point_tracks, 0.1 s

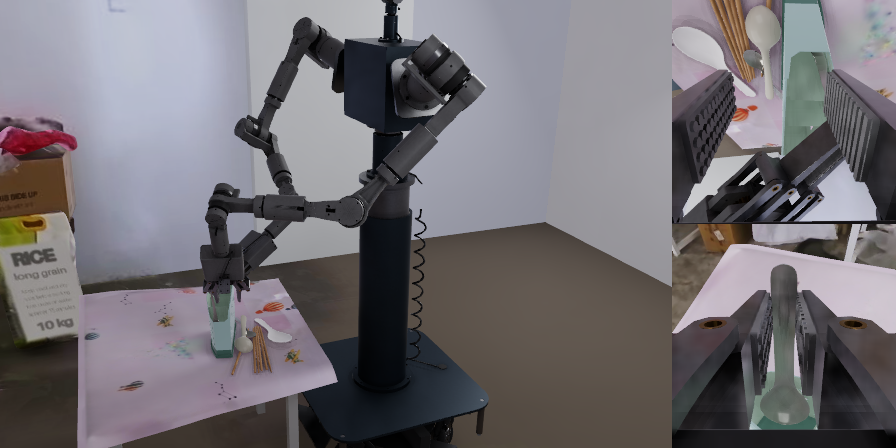R -327 172 1773, -64 66 -38, -66 -23 72, 12. L -276 185 1692, -5 62 79, -99 4 -9, 46. Base. Head 0 60. Camera 967, 0 -94 -34
0: (245.3, 257.7, 1.818)
1: (217.2, 290.0, 1.761)
2: (210.9, 286.5, 1.784)
10: (224.2, 270.1, 1.597)
11: (215.1, 297.1, 1.689)
12: (241.2, 295.8, 1.695)
base: (0.000, 0.000, 0.000)
head: (0.000, 1.045)

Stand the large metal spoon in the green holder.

0: (244.8, 259.5, 1.820)
1: (216.0, 291.7, 1.768)
2: (212.1, 289.5, 1.783)
10: (224.2, 270.2, 1.597)
11: (215.1, 297.1, 1.688)
12: (241.2, 295.8, 1.695)
